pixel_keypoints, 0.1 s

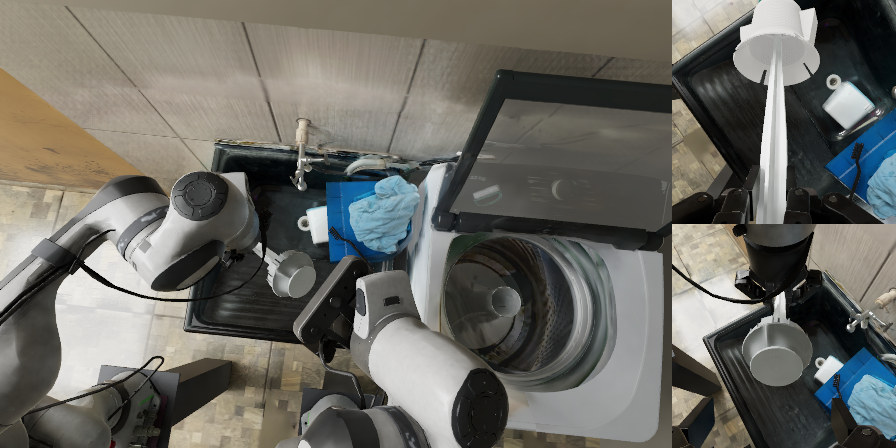R -20 119 680, -42 -14 89, 61 -77 17, 88. L -171 42 867, 0 22 98, 62 -77 17, 23. Camera 1749, 0 -22 -98

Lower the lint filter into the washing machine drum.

R522647500466651499509568500 L406511502422523499416534504
